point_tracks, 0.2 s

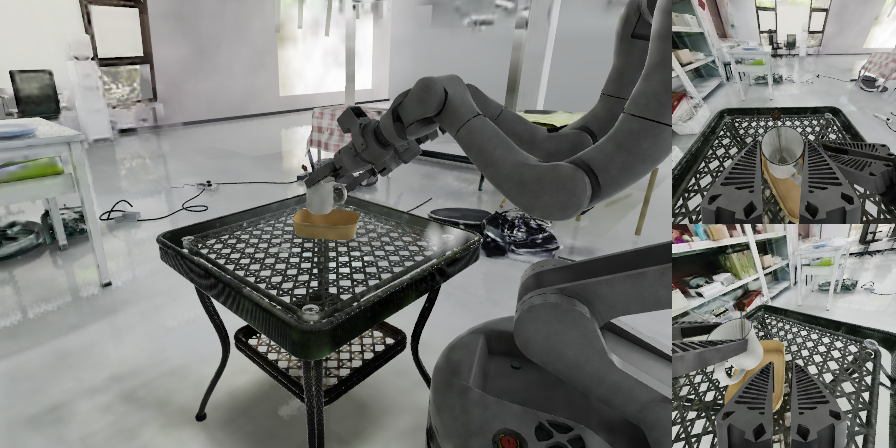R 18 -86 1183, -77 58 25, 15 -20 97, 31. L -34 -111 1086, -56 32 77, 73 -25 64, 77. Camera 441, 0 -93 -36
0: (377.2, 165.5, 1.153)
1: (341.0, 193.7, 1.158)
2: (343.7, 191.3, 1.208)
10: (350.4, 159.4, 0.994)
11: (336.5, 176.4, 1.117)
12: (307.7, 183.4, 1.056)

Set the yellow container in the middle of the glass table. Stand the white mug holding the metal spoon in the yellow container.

0: (385.8, 157.7, 1.158)
1: (349.7, 185.9, 1.163)
2: (352.1, 183.8, 1.213)
10: (352.8, 165.5, 1.009)
11: (338.2, 182.1, 1.131)
12: (311.3, 188.9, 1.072)
